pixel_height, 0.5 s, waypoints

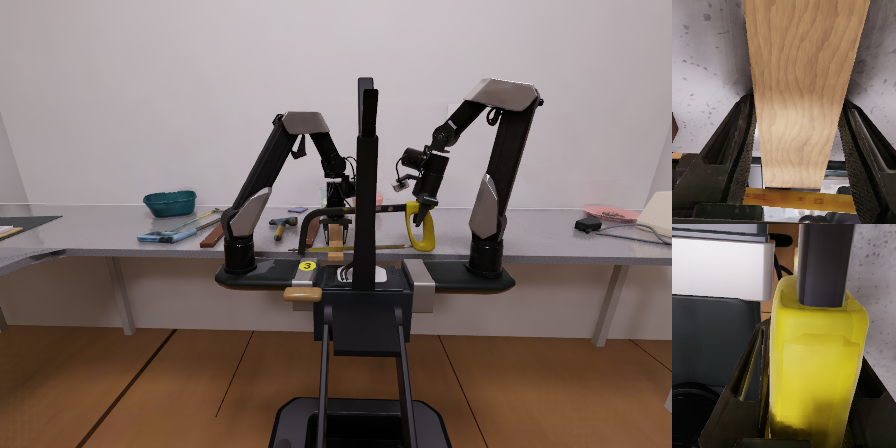R 241 274 877, -24 97 0, 0 0 100, 25. L 0 372 964, 1 100 -7, 100 -1 0, 45. Camera 389, 0 31 95, 100 0 0

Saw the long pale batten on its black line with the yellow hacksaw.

R405220114500500499493 L336241016499500501455
